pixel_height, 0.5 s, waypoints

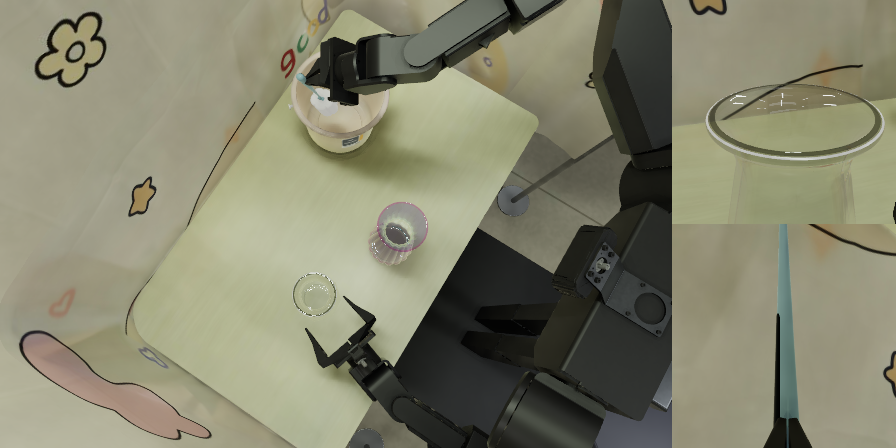R -48 801 418, -73 67 15, -1 22 -98, 1. L -16 1018 5, -64 0 77, 77 -1 64, 99. Camera 1167, 0 98 19, 100 0 0

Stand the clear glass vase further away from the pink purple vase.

R308102259501498493499 L313297147499501500501
